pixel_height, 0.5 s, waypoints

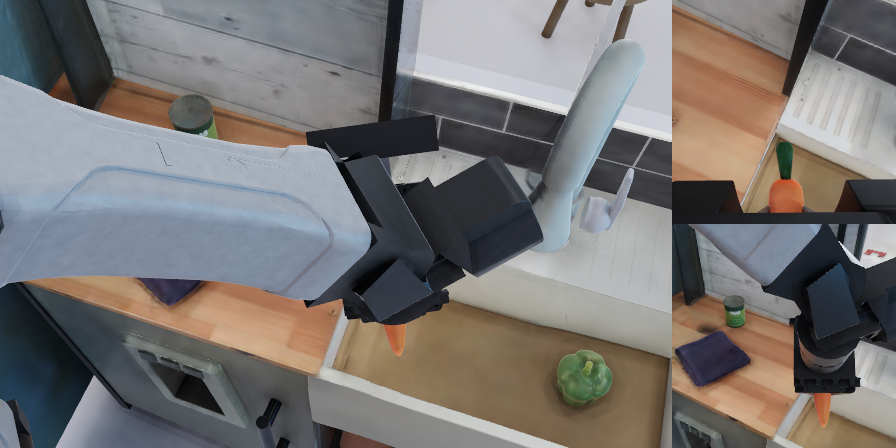R 46 582 281, 3 80 60, 99 -10 9, 22. Camera 766, 0 86 51, 100 0 0

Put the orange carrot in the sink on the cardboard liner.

R405323118503509505491
